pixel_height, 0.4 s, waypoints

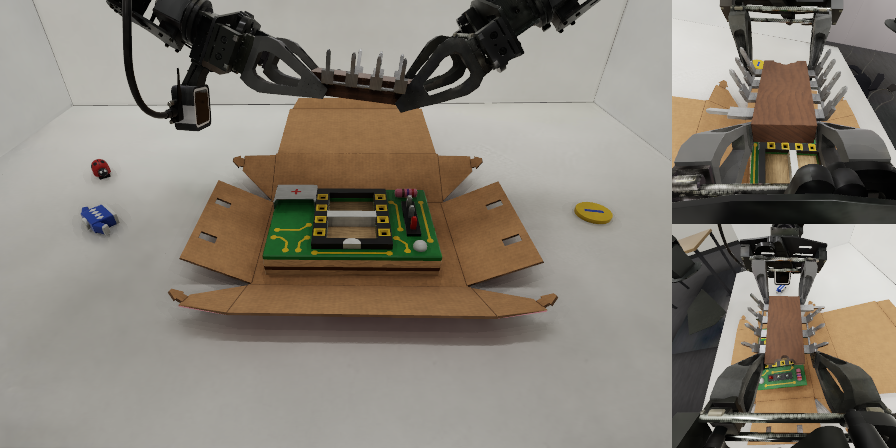R 81 151 439, -80 60 -2, 12 19 97, 66. L -26 142 447, 89 42 -19, -10 -22 -97, 52. Camera 320, -1 60 80, 100 1 0

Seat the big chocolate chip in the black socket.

R435074188500499501502 L314080180501499499479
